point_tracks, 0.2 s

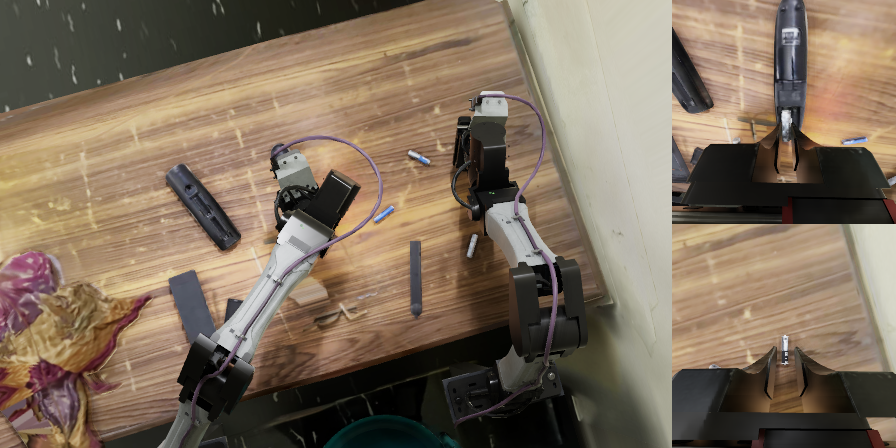R 255 -162 1453, 1 -67 75, 100 1 0, 28. L -54 -12 1411, -19 -31 93, 91 -41 6, 13. Camera 1438, 0 -13 -99
0: (479.4, 177.6, 1.364)
1: (458.4, 138.0, 1.453)
2: (483.6, 138.3, 1.453)
10: (318.0, 238.7, 1.299)
11: (315.0, 213.6, 1.412)
12: (298.4, 221.0, 1.410)

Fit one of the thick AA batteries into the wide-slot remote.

0: (479.4, 177.7, 1.364)
1: (458.6, 138.1, 1.453)
2: (483.4, 138.3, 1.453)
10: (318.0, 239.6, 1.305)
11: (311.3, 216.3, 1.417)
12: (301.4, 220.8, 1.416)
